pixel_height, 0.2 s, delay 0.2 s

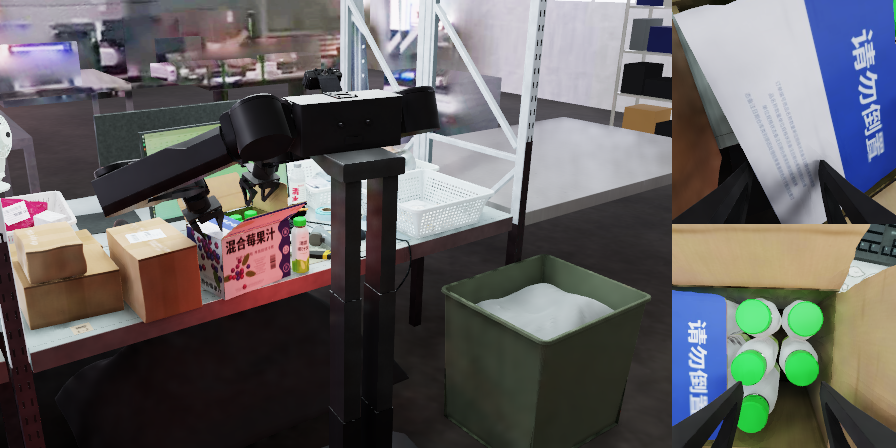R -244 634 1947, -25 94 23, 69 1 72, 60. L -358 685 1809, 22 92 32, 86 -34 39, 50. Base. Camera 876, 0 34 94, 100 0 0

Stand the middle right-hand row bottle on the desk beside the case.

R258204229501500501502 L214236180497501499499 B500500500
